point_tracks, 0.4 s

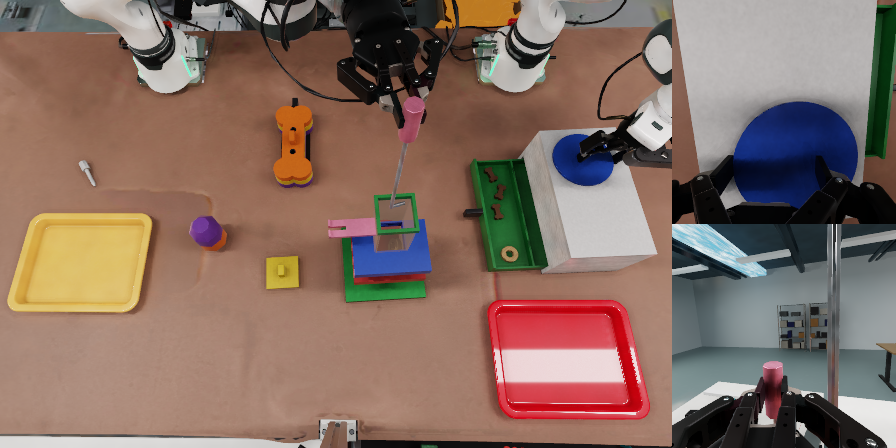R 85 -128 477, 25 91 -33, -97 24 -5, 22. L 622 -153 984, -12 33 93, -99 -4 -12, 88. Camera 1039, -2 -35 -93
0: (380.1, 35.1, 0.517)
1: (426.6, 109.4, 0.478)
2: (391.9, 117.8, 0.476)
10: (635.6, 132.9, 0.872)
11: (574.6, 158.8, 0.978)
12: (615.9, 161.3, 0.990)

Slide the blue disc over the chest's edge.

0: (380.2, 34.9, 0.516)
1: (417.8, 111.4, 0.477)
2: (400.9, 115.4, 0.476)
10: (618.9, 130.8, 0.874)
11: (560.0, 158.0, 0.978)
12: (600.7, 159.6, 0.992)
